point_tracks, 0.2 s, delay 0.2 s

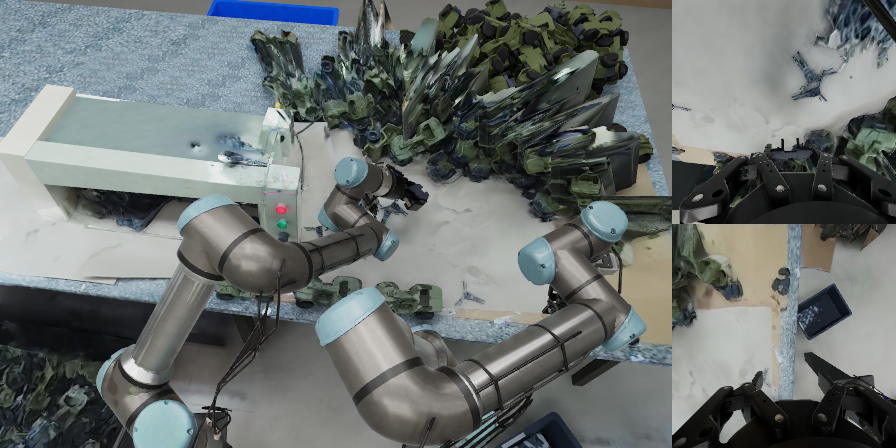R 475 160 1130, 0 55 84, -7 84 -54, 87. L 235 -87 1431, 67 13 74, -40 -77 50, 64. Camera 1269, 0 -54 -84
0: (564.1, 269.3, 1.030)
1: (540.2, 273.0, 1.160)
2: (547.5, 315.9, 1.101)
10: (393.1, 186.3, 1.343)
11: (410.3, 183.3, 1.452)
12: (424.3, 204.6, 1.410)

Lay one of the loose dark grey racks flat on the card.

0: (564.1, 269.4, 1.030)
1: (540.2, 273.0, 1.160)
2: (547.4, 316.0, 1.101)
10: (398.6, 196.1, 1.432)
11: (419.8, 198.8, 1.526)
12: (425.6, 209.8, 1.503)
